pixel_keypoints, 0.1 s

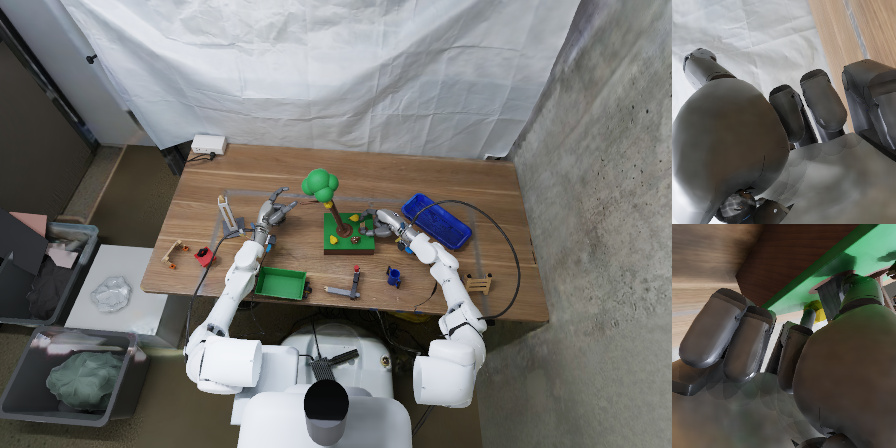R 104 8 1436, -78 29 55, 5 91 -41, 40, tips -32 -142 236, -30 -193 237, -7 -141 131, 15 -145 126, 32 -144 125. L -160 -93 1384, 91 -39 14, -34 -51 79, 95, tips -60 109 237, -62 219 236, -17 134 146, 1 139 144, 16 149 121. Camera 1299, 2 -51 -86

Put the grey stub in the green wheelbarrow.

R554490502526496500527513503t501499500i501502500
